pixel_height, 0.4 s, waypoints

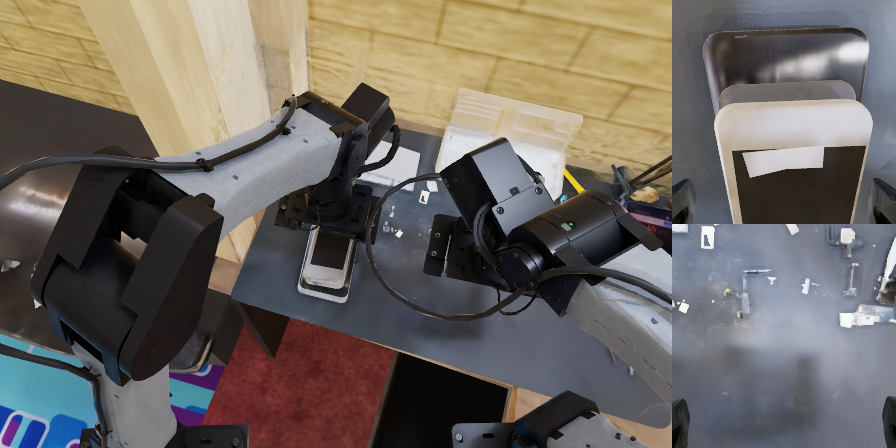R 179 575 220, 10 93 35, 97 -2 -23, 98. L -8 661 295, 1 100 1, 98 -1 -21, 86. Camera 703, 0 91 42, 100 0 0

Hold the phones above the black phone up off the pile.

R484257127 L330240029498501502499
